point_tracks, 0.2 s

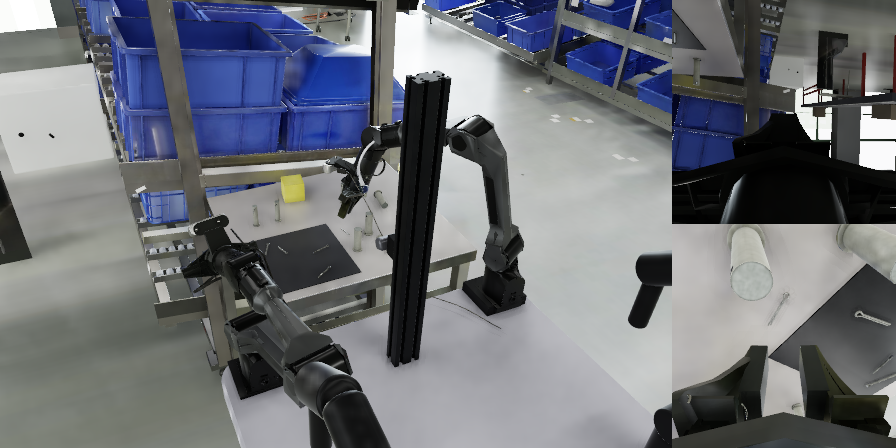R 25 -36 1486, -35 79 50, -41 35 -84, 23. L -272 66 1212, -48 -8 87, -84 33 -43, 0. Camera 870, 0 -83 -56
0: (362.3, 172.6, 1.426)
1: (348.7, 208.0, 1.504)
2: (342.3, 213.3, 1.468)
10: (227.4, 262.3, 1.107)
11: (205.8, 256.1, 1.207)
12: (214.5, 252.9, 1.216)

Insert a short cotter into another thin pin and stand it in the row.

0: (355.3, 181.1, 1.415)
1: (348.2, 213.2, 1.506)
2: (339.4, 219.8, 1.476)
10: (227.3, 262.3, 1.107)
11: (205.7, 256.1, 1.207)
12: (214.4, 252.9, 1.216)
